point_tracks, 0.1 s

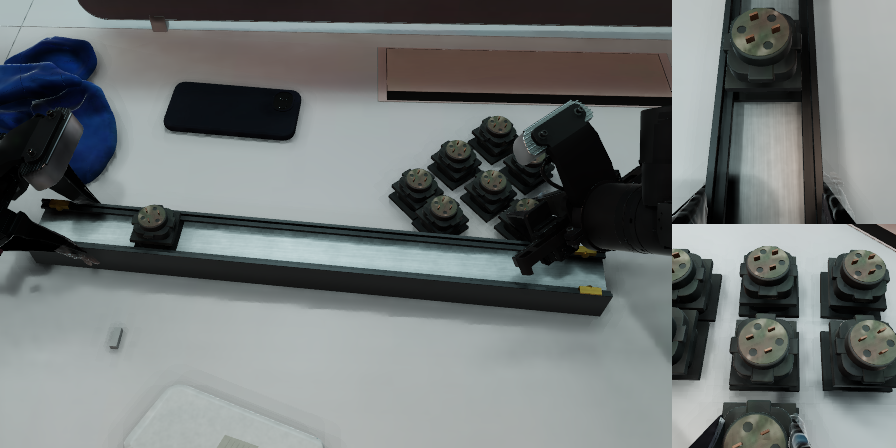R 193 -12 695, -44 -7 89, 79 -50 35, 33. L -253 -1 683, 70 49 52, -12 80 -59, 54. Camera 593, 0 -58 -81
0: (626.9, 219.2, 0.588)
1: (510.5, 224.7, 0.686)
2: (546.9, 199.0, 0.704)
10: (-41.0, 158.0, 0.620)
11: (66.2, 254.4, 0.661)
12: (91.4, 194.2, 0.705)

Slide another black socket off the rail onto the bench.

0: (626.9, 219.2, 0.588)
1: (504.8, 228.7, 0.683)
2: (552.3, 195.2, 0.707)
10: (-41.0, 158.0, 0.620)
11: (73.6, 236.7, 0.673)
12: (84.7, 210.1, 0.692)
